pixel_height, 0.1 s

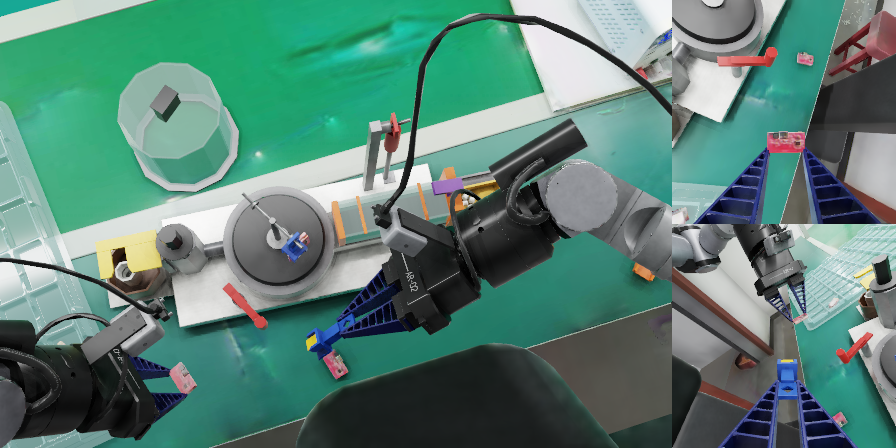R 11 911 98, -86 31 -41, -17 58 80, 19. L -190 979 36, 56 82 10, 57 -30 -76, 35. Camera 1119, 0 97 23, 100 0 0

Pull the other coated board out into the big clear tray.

R355323208501500499481 L123393123506487523465
